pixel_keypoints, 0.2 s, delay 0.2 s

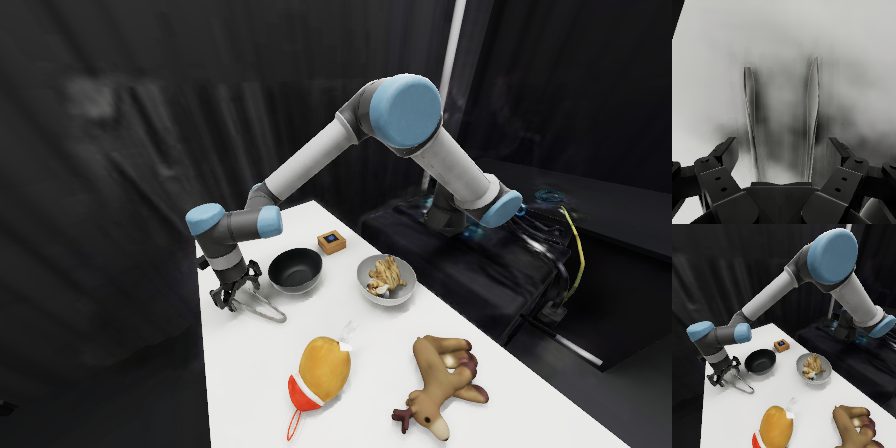R -275 221 593, 5 83 55, 50 -50 71, 77. Camera 524, -6 -83 -56

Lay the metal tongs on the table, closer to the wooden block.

R397569505397630505423593504
